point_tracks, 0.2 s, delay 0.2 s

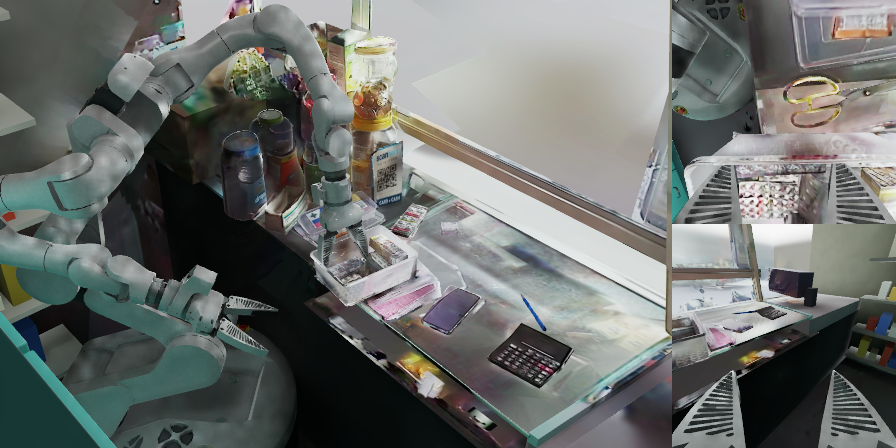R -147 234 1672, 92 36 14, -9 56 -83, 119. L 21 101 1956, 10 90 43, 83 -31 46, 119. Camera 1236, 0 -83 -56
0: (215.9, 312.8, 1.655)
1: (273.2, 310.9, 1.729)
2: (262.7, 353.9, 1.615)
10: (339.7, 221.3, 1.904)
11: (366.5, 254.6, 1.988)
12: (321.4, 273.1, 1.924)

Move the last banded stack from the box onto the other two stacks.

10: (339.5, 225.5, 1.912)
11: (366.1, 258.4, 1.996)
12: (321.4, 277.0, 1.932)
